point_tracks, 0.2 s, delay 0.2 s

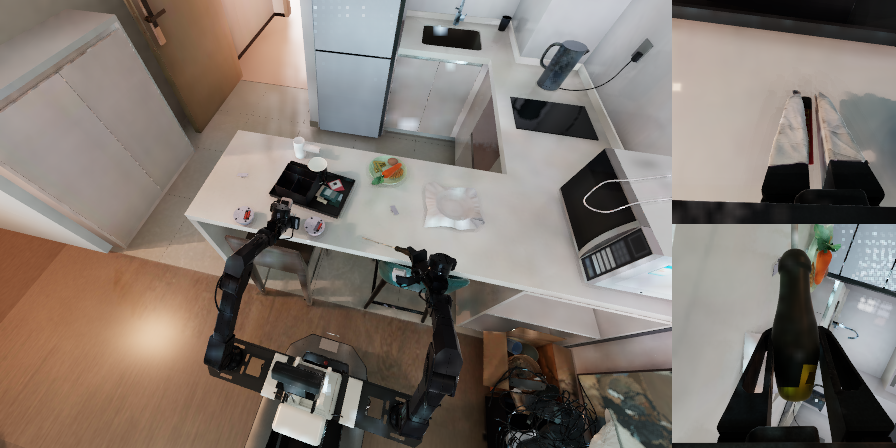R 271 103 969, -22 -50 84, -22 -81 -54, 28. L -194 -38 1177, 19 -36 91, 97 20 -13, 9. Camera 1023, 0 -53 -85
0: (426.9, 273.8, 0.868)
1: (410.7, 257.2, 0.982)
2: (409.8, 247.3, 0.956)
10: (282.0, 225.2, 1.067)
11: (295.3, 216.0, 1.175)
12: (289.2, 214.8, 1.178)

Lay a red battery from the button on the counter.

0: (427.0, 273.8, 0.868)
1: (410.5, 254.4, 0.974)
2: (410.1, 250.2, 0.963)
10: (281.3, 226.7, 1.083)
11: (293.8, 217.6, 1.192)
12: (289.0, 216.6, 1.194)
